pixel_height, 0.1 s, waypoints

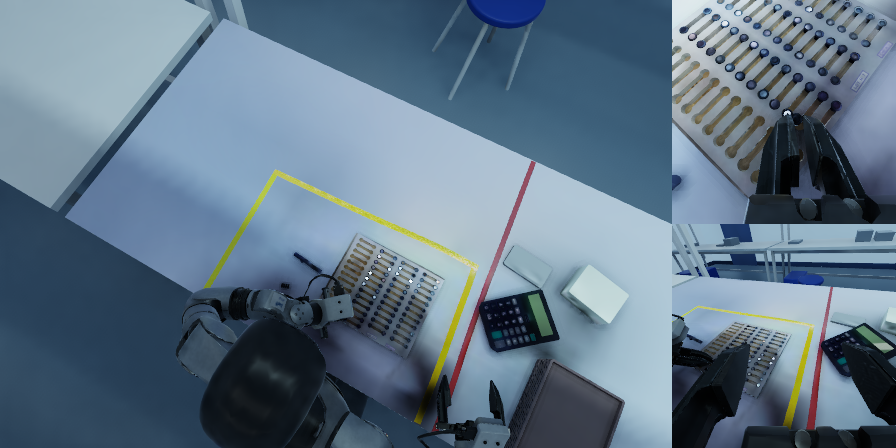R 239 767 -62, 9 25 96, 99 7 -11, 80. L 25 942 85, 70 71 13, 18 0 -98, 9. Camera 964, 0 95 30, 100 0 0

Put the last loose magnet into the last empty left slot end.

R468385197 L346313017498499501493
